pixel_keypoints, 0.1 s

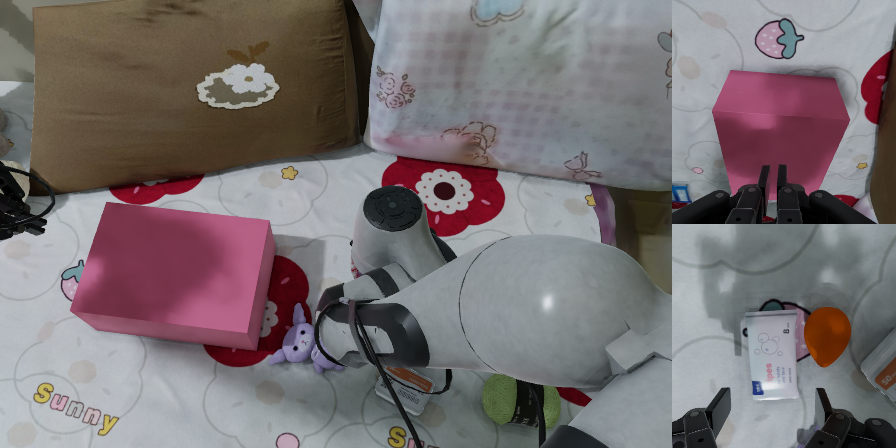R 65 143 987, 0 46 89, 14 88 -46, 74. L -438 2 850, 55 38 74, 4 -90 43, 10. Camera 990, 0 -46 -89

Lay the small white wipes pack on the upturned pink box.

R542586496534590496543663498 L128450502203487502198515502
